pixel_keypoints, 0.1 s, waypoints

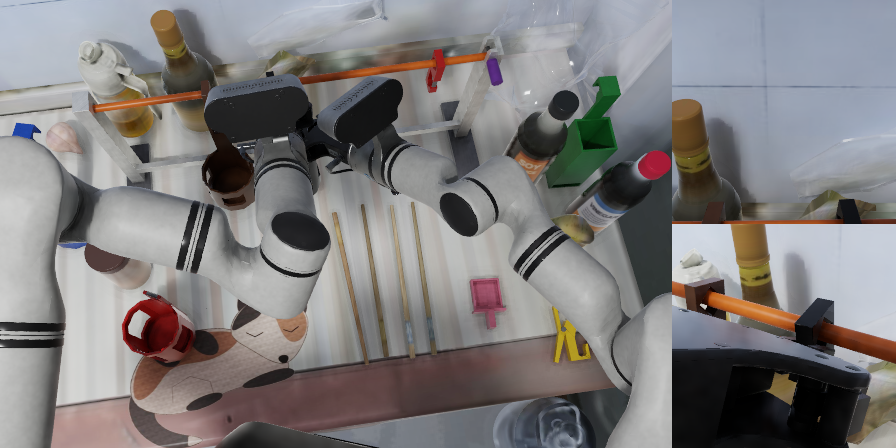R -45 -139 845, -59 -35 73, 72 -63 28, 5. L -79 -161 771, -13 -59 80, 99 -15 5, 10. Camera 892, 0 -31 -95

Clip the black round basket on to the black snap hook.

R520386500463359500474348499 L444379499446312499432315500
